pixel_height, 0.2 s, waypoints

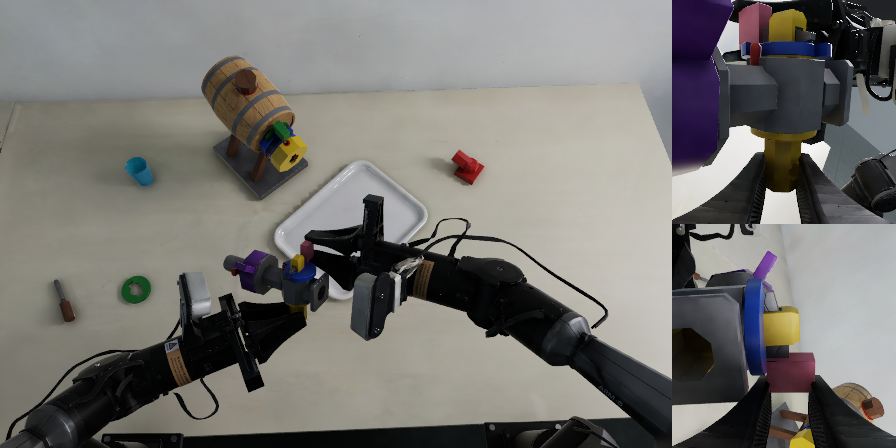R -27 568 245, -91 22 34, 5 -77 63, 23. L -58 608 168, 91 8 40, 37 -55 -75, 20. Camera 857, 0 90 44, 100 0 0

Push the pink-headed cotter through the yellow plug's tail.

R315248294503502498488 L292316248500500500488
